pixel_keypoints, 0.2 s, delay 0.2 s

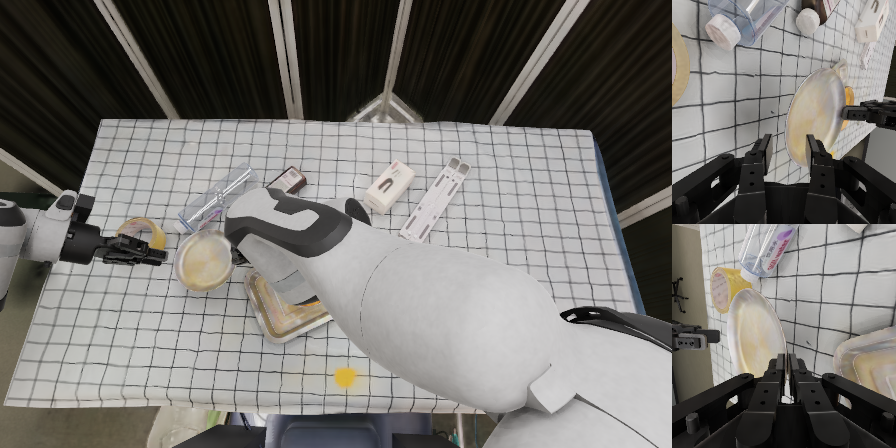R -199 72 764, -71 24 66, 70 27 66, 4. L -372 69 755, 77 26 59, 64 -32 -70, 32. Camera 863, 1 -37 -93

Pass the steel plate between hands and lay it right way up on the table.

R441535499402552502409554496 L266534525334548528328555522
